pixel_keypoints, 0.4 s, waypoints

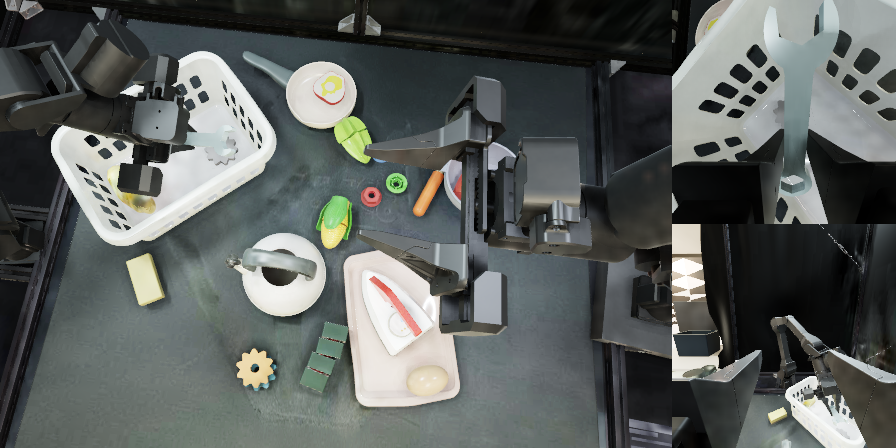R 30 -22 339, -98 -13 -12, 9 -96 27, 61. L -219 -127 688, 47 7 88, -15 99 0, 17. Camera 712, 2 -27 -96

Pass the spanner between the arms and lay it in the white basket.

R693486500536539498544375502 L303345515356387526360368526
